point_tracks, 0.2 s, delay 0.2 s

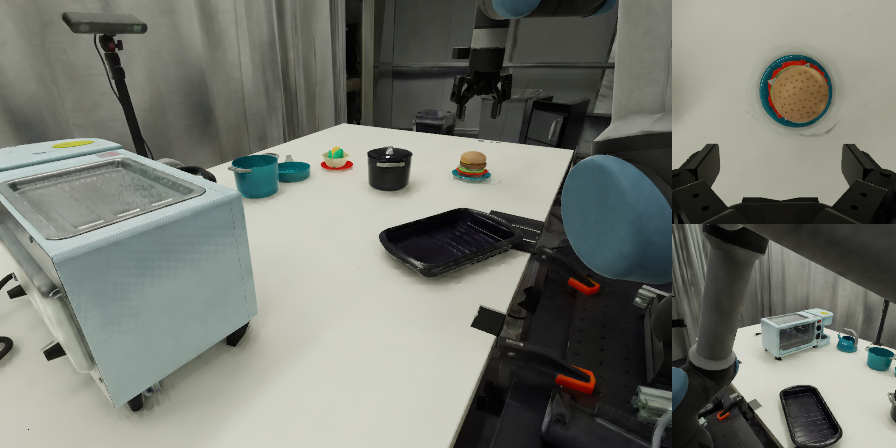R 351 -265 899, 3 89 46, 97 -13 18, 85. Camera 348, -3 -89 -45
0: (485.5, 64.5, 0.844)
1: (458.4, 118.8, 0.890)
2: (496.6, 115.8, 0.909)

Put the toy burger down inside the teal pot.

0: (485.3, 69.3, 0.872)
1: (459.0, 121.7, 0.917)
2: (496.1, 118.8, 0.936)
